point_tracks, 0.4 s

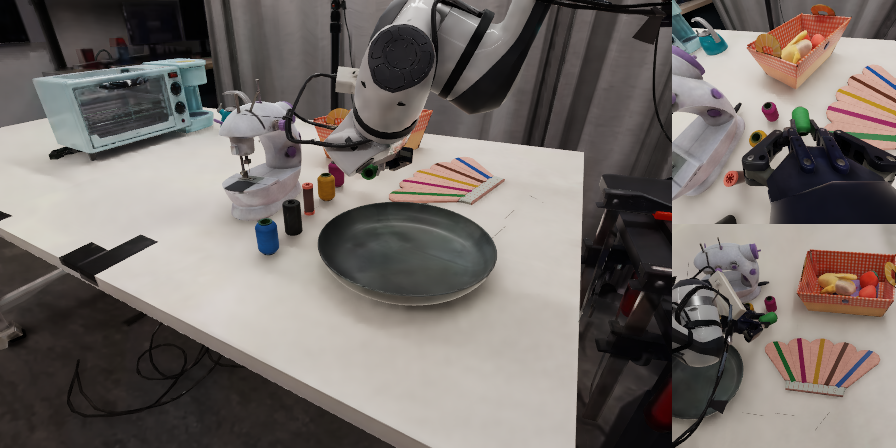R 65 -109 723, -1 19 98, 99 11 -1, 30. Camera 320, -3 -87 -49
0: (376.6, 143.2, 0.605)
1: (356.7, 166.6, 0.723)
2: (382.1, 169.3, 0.722)

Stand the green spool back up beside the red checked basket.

0: (379.0, 130.3, 0.603)
1: (370.6, 158.3, 0.721)
2: (378.2, 164.8, 0.717)
